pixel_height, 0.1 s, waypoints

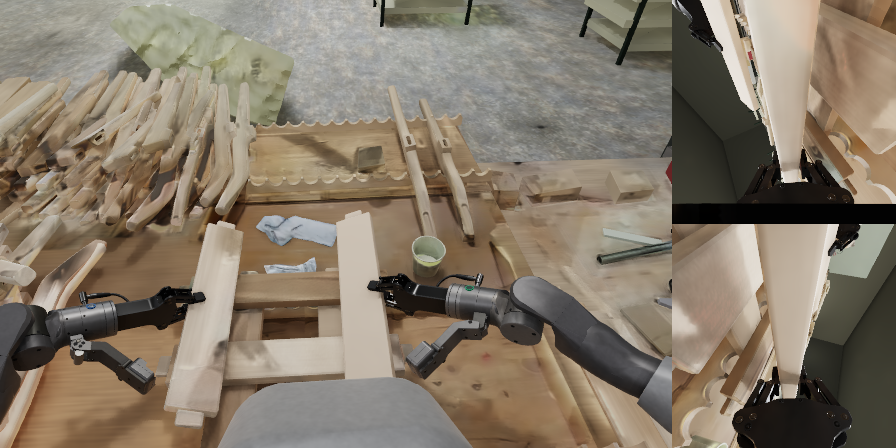R 71 632 552, -84 31 45, -36 -93 -3, 21. L -252 643 534, 78 35 52, -39 92 -2, 21. Camera 790, 0 65 76, 100 0 0

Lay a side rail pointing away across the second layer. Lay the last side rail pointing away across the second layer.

R365298131498499506479 L208305129501500490479
